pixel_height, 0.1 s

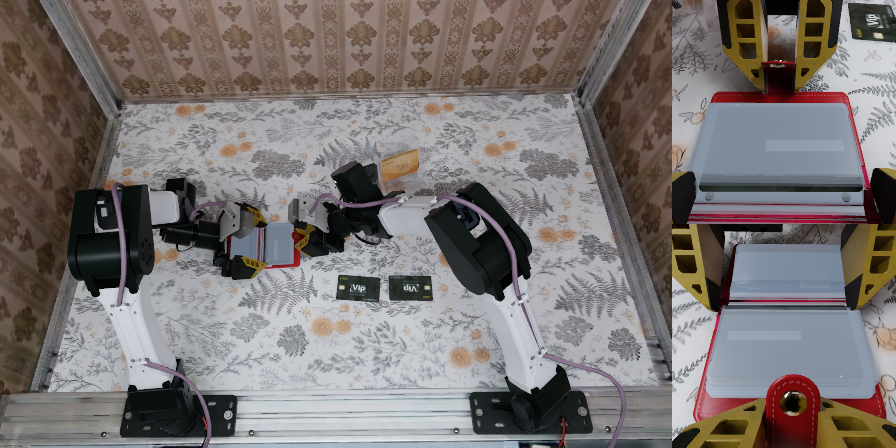R -102 927 503, -83 56 -4, -4 0 100, 20. L -188 928 495, 88 47 5, 6 -1 -100, 94. Camera 947, -3 86 50, 100 3 0

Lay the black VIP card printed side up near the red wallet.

R302240020500500500491 L260243021501500500499
